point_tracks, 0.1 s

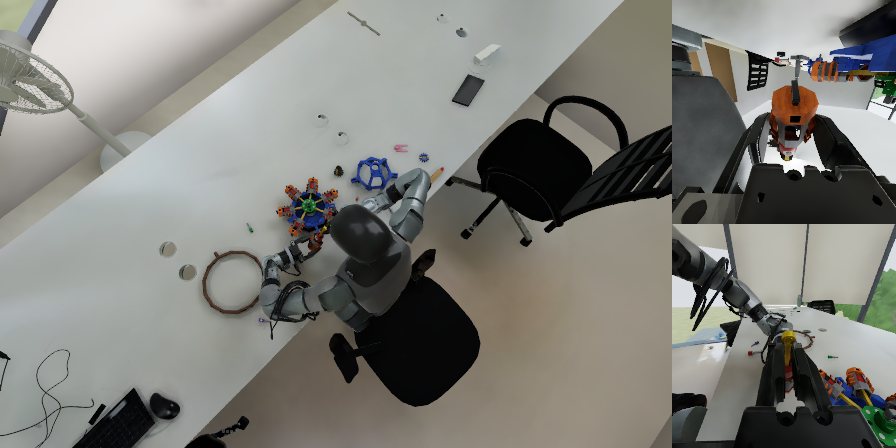R -40 23 1097, -87 45 -22, -49 -83 27, 6. L -72 65 1172, 86 -42 29, -50 -83 27, 44. Camera 1235, -1 -30 -95
0: (355.4, 214.7, 1.123)
1: (325.7, 234.2, 1.093)
2: (321.9, 227.7, 1.100)
10: (284.0, 258.3, 1.137)
11: (310.9, 235.1, 1.181)
12: (319.7, 250.5, 1.163)

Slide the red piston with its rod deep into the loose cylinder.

0: (354.7, 214.3, 1.127)
1: (325.0, 233.5, 1.099)
2: (321.9, 228.4, 1.104)
10: (284.1, 258.4, 1.138)
11: (313.9, 240.4, 1.175)
12: (316.7, 245.2, 1.169)
